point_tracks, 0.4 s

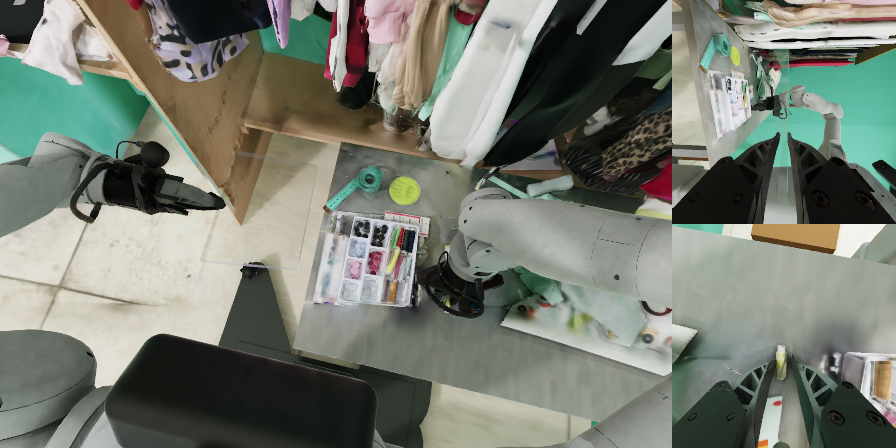R 213 151 755, -1 56 83, -100 -4 1, 24. L -185 -32 611, 98 21 0, 7 -32 -95, 15. Camera 767, 0 -33 -94
0: (463.2, 274.2, 0.655)
1: (456.9, 302.3, 0.755)
2: (434.3, 301.4, 0.755)
10: (143.6, 187.8, 0.611)
11: (215.8, 199.3, 0.595)
12: (220.6, 207.5, 0.628)

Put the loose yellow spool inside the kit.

0: (465.8, 273.0, 0.654)
1: (458.2, 300.5, 0.754)
2: (438.3, 299.6, 0.755)
10: (143.7, 187.9, 0.611)
11: (216.9, 201.2, 0.602)
12: (219.7, 205.9, 0.621)
